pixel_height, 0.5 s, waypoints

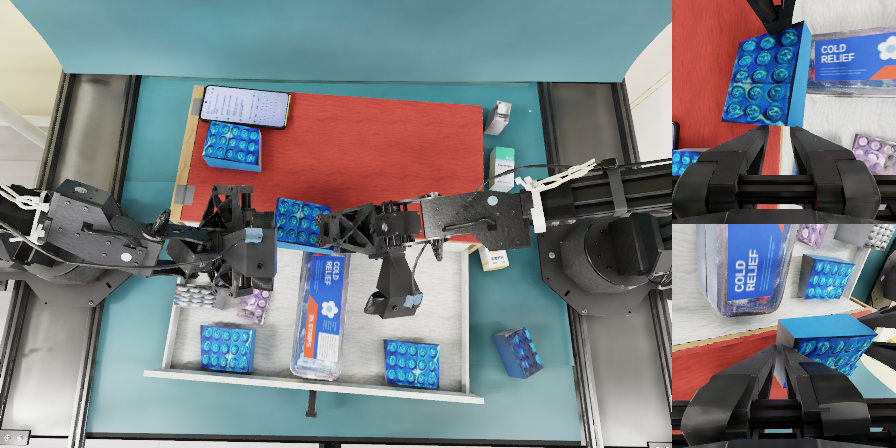R 3 654 168, -57 82 10, -82 -55 -13, 0. L -99 639 167, 52 80 29, -2 36 -93, 18. Camera 806, 1 96 28, 100 -1 0

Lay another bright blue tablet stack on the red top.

R286222153499501503501 L226221155500500500499
